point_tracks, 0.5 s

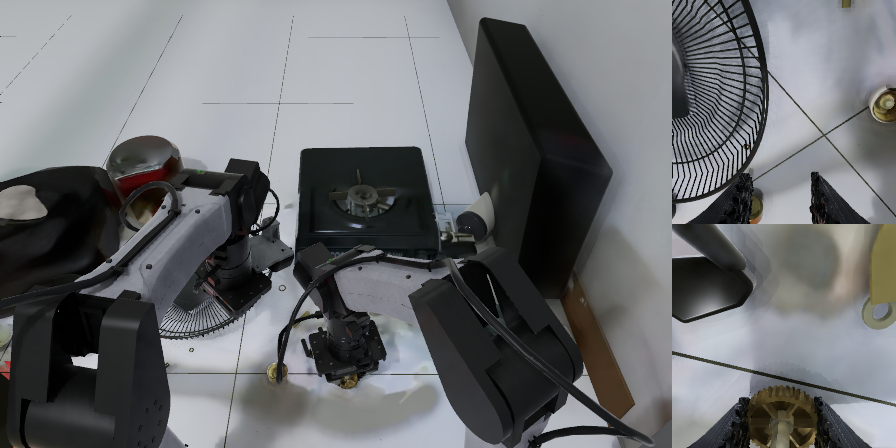R 17 238 782, 1 70 71, 97 -19 18, 32. L -153 120 743, -11 60 79, 72 59 -35, 31. Camera 745, 0 -70 -72
0: (347.5, 333.3, 0.697)
1: (330.8, 379.3, 0.777)
2: (362.7, 371.2, 0.786)
10: (228.7, 260.4, 0.648)
11: (244.9, 315.4, 0.734)
12: (222.6, 293.1, 0.752)

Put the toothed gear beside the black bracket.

0: (346.9, 327.9, 0.686)
1: (322.0, 376.4, 0.765)
2: (370.1, 364.3, 0.778)
10: (228.8, 259.1, 0.647)
11: (245.1, 314.2, 0.733)
12: (222.5, 291.6, 0.751)
